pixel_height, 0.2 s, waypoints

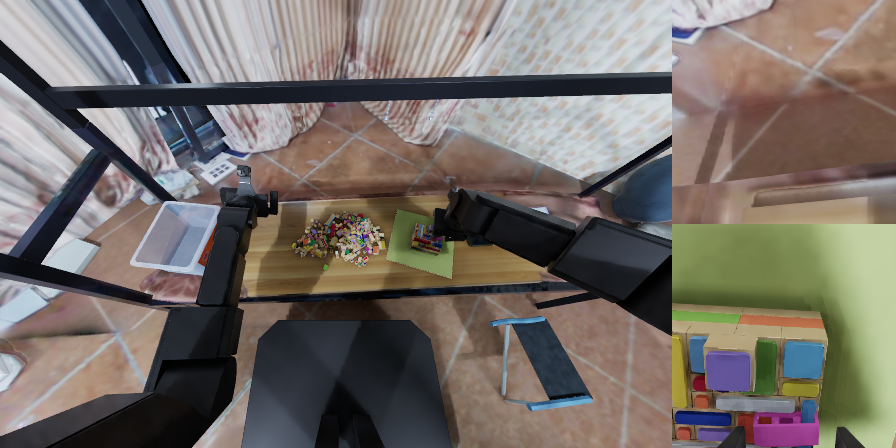R 308 571 282, 1 100 0, 97 -1 -25, 33. L -241 505 396, -8 51 86, 99 14 1, 99. Base. Camera 622, 0 87 50, 100 1 0

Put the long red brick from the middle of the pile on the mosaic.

R441238063497502500501 L256193118500500500499 B500500500
